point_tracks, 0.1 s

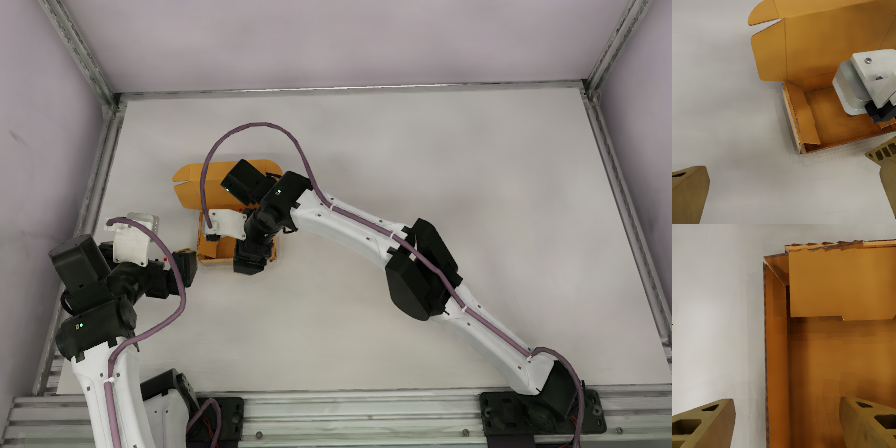R -185 55 1007, -50 47 73, -4 -85 52, 52. L -296 46 864, 14 -41 90, 99 12 -10, 88. Camera 943, -3 -48 -87
0: (265.5, 223.4, 0.919)
1: (240.1, 269.0, 0.988)
2: (242.2, 236.4, 1.026)
10: (122.6, 288.5, 0.756)
11: (190.3, 255.3, 0.859)
12: (128.6, 247.2, 0.869)

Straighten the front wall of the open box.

0: (265.3, 224.2, 0.923)
1: (240.1, 268.6, 0.993)
2: (242.0, 238.7, 1.028)
10: (122.5, 288.6, 0.756)
11: (190.5, 255.5, 0.859)
12: (128.5, 247.3, 0.870)
